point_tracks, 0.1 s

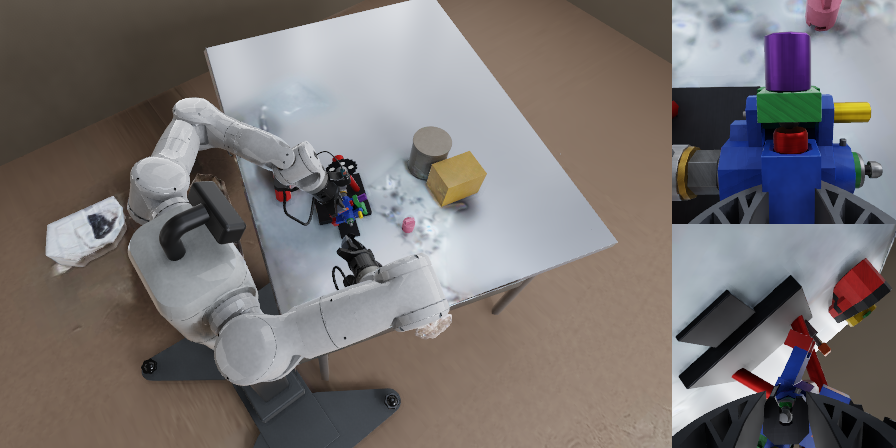R 45 43 1234, -29 -56 78, -78 -33 -53, 22. L 18 -52 1259, 44 35 83, 23 84 -49, 25. Camera 1199, 0 -51 -86
0: (366.5, 266.2, 1.141)
1: (357.5, 241.6, 1.245)
2: (346.1, 236.9, 1.223)
10: (322.7, 188.4, 1.160)
11: (344.0, 212.5, 1.248)
12: (340.3, 199.6, 1.270)

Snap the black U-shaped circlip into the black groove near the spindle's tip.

0: (368.6, 264.3, 1.146)
1: (355.9, 237.3, 1.241)
2: (350.4, 235.5, 1.230)
10: (322.7, 188.4, 1.160)
11: (342.9, 208.8, 1.254)
12: (341.3, 203.1, 1.264)
